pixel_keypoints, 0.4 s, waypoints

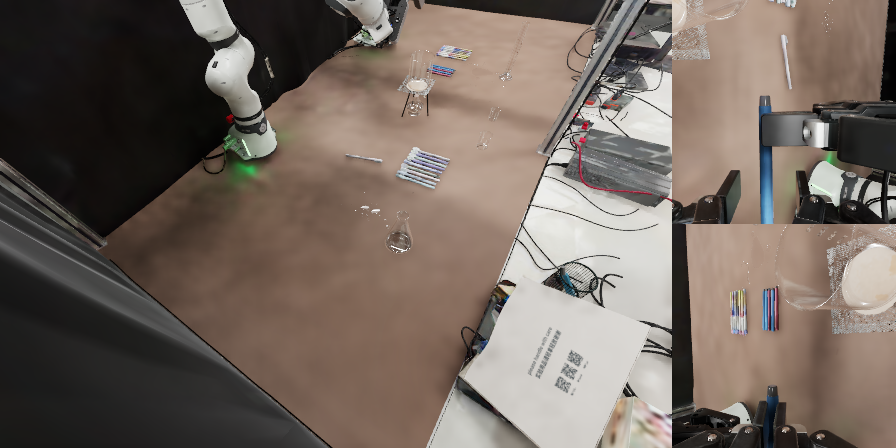R 211 -711 1159, 46 -14 88, -30 90 30, 8. L 183 -737 1181, -36 91 19, -42 3 -91, 44. Camera 840, -8 -59 -81

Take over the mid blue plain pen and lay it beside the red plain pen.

R545200499555218500554225497 L559170499546213503549224494
